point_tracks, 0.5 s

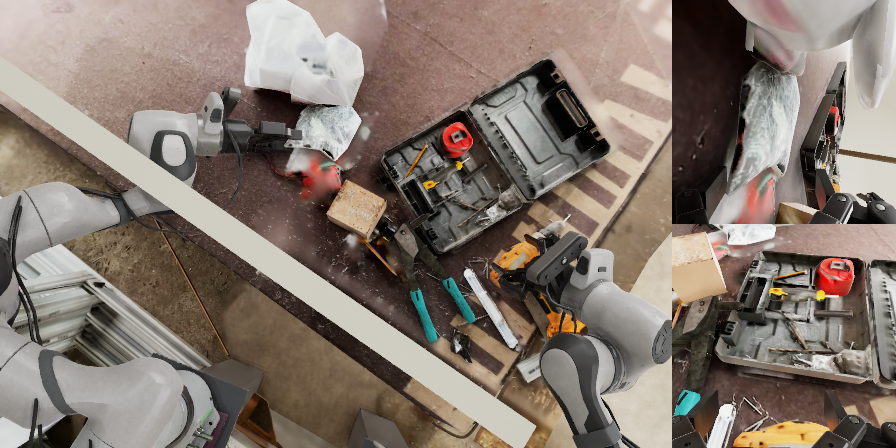R 359 57 1150, -44 -38 81, 77 -63 12, 88. L -94 -189 1261, 92 0 40, 39 -19 -90, 75. Camera 1257, 0 -17 -99
0: (553.6, 277.8, 1.052)
1: (490.5, 268.2, 1.143)
2: (528.4, 235.0, 1.157)
10: (242.5, 137.5, 1.214)
11: (301.6, 133.9, 1.218)
12: (288.0, 147.4, 1.304)

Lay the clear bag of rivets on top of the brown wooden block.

0: (553.7, 277.8, 1.052)
1: (490.4, 268.2, 1.143)
2: (528.5, 234.9, 1.157)
10: (243.1, 137.8, 1.216)
11: (297.9, 137.8, 1.246)
12: (292.1, 143.6, 1.283)
